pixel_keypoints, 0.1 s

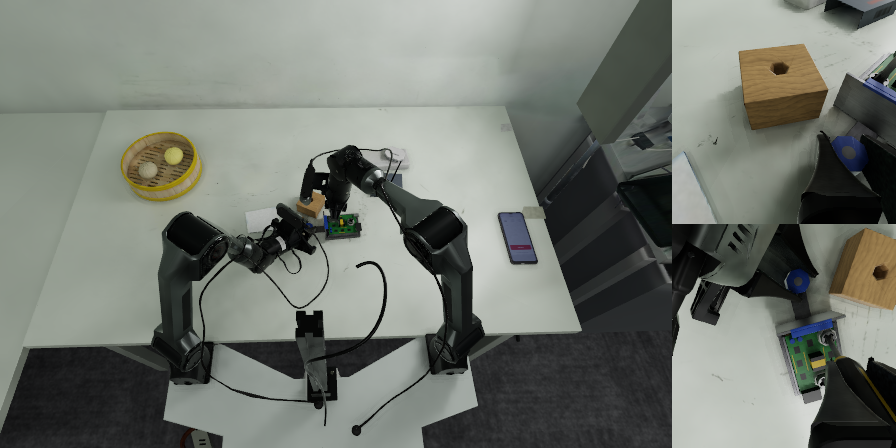R -5 -48 1022, -11 38 92, 12 -91 39, 23. L -77 9 1090, 53 -32 79, 78 55 -30, 24. Camera 972, 1 -50 -87

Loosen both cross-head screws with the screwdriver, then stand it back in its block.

R502441499499478504497468494 L446527500476508503470502497
